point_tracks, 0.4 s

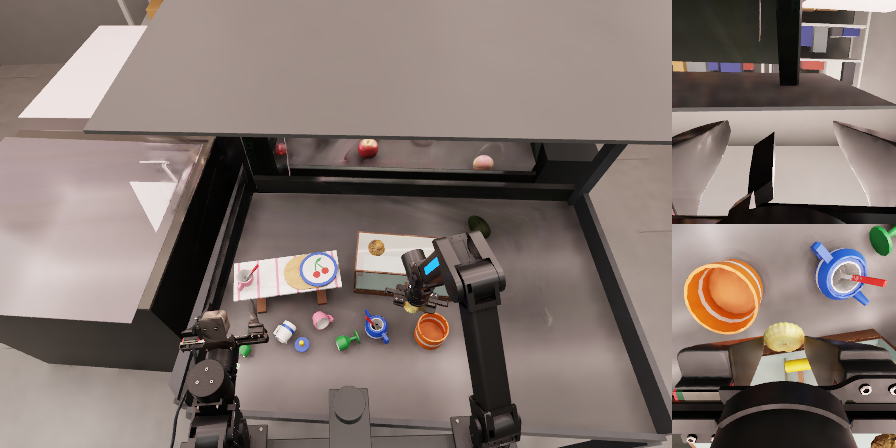R 221 238 1136, 2 47 88, -97 -22 14, 41. L -223 174 815, -7 -75 65, -100 10 0, 84. Camera 1219, -2 -57 -82
0: (418.9, 292.8, 1.030)
1: (422.3, 308.5, 1.132)
2: (401.5, 303.3, 1.140)
10: (222.8, 364.0, 0.737)
11: (204.7, 309.8, 0.815)
12: (254.2, 304.9, 0.815)

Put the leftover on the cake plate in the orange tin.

0: (433.1, 300.5, 1.034)
1: (433.6, 318.5, 1.131)
2: (417.2, 312.4, 1.141)
